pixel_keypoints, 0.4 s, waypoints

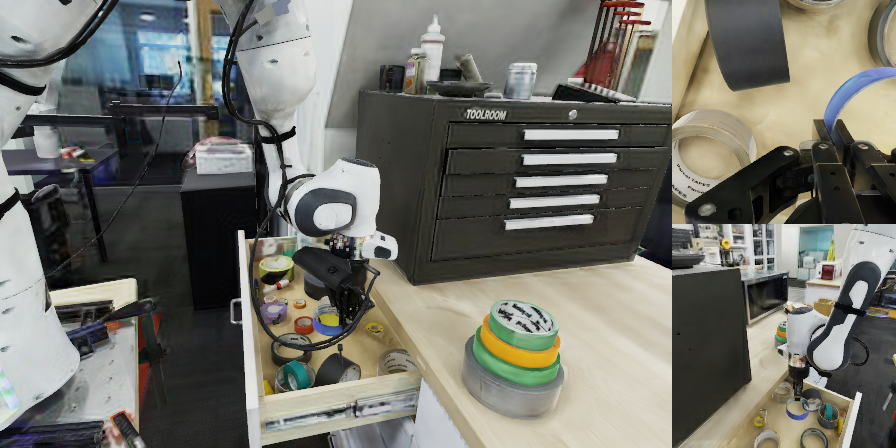R 19 210 787, -6 93 36, -64 -31 70, 3. Camera 439, 4 -93 -36

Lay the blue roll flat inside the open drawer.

R519611548519684548514678543
